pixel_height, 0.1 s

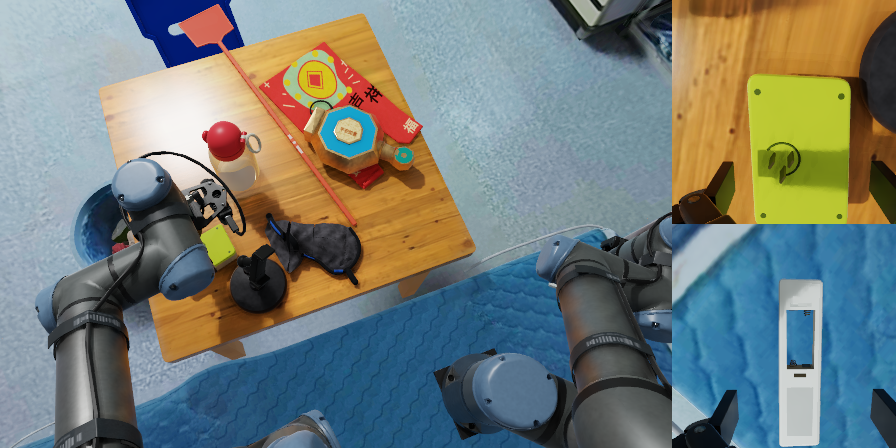R 528 991 236, 0 100 0, -34 0 -94, 87. L -268 911 284, 0 100 0, 55 0 -83, 88. Camera 1046, 0 94 35, 100 0 0

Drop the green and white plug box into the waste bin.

R590284055500500500501 L202253118500500500500
